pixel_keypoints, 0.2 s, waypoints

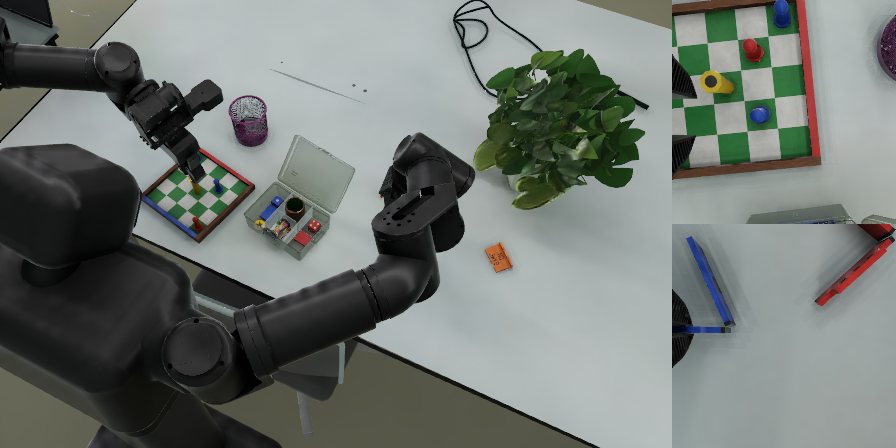R 167 24 1358, 19 48 85, 91 24 -34, 4. L -307 -109 1358, 8 46 89, 70 60 -38, 25. Camera 1236, 0 -51 -86

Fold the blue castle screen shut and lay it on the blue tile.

R566467508570504508577508509 L341376500363432501353416499
